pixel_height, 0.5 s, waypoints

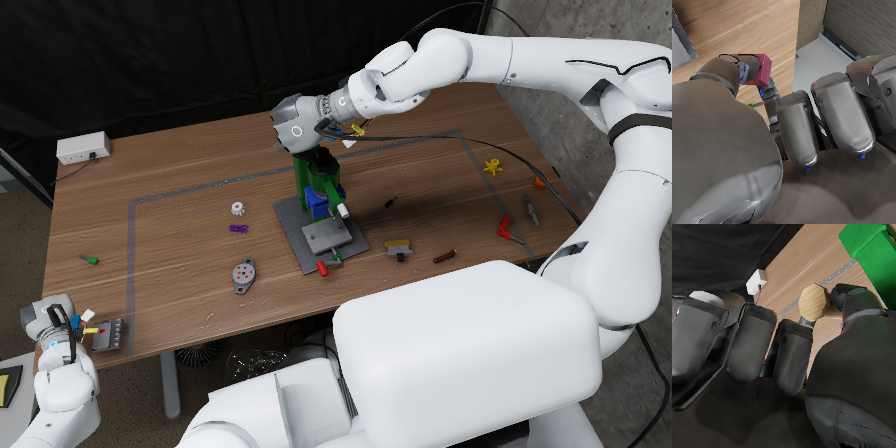R -82 612 611, -19 57 80, 97 -1 23, 17, tips -59 -151 230, -57 -176 231, -30 -144 134, -9 -147 131, 10 -154 122. L -593 913 324, -36 93 3, -74 -31 60, 0, tips -51 167 214, -56 175 221, -30 153 127, -9 155 124, 10 161 115. Camera 993, 0 84 54, 100 0 0

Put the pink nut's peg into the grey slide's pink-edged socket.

R296132381500500500488t500500500 L083322100457535540500t500500500r500500500
